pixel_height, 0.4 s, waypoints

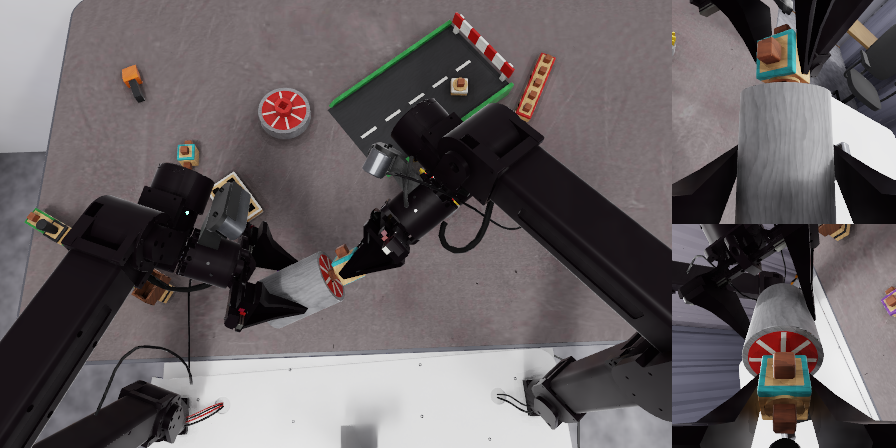R 19 525 107, -71 46 -53, 19 85 49, 31. L -50 549 85, 87 44 -23, 7 -56 -82, 68. Camera 765, 0 95 30, 100 0 0

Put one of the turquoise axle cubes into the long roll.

R338272241501497505469 L301285224504502494459
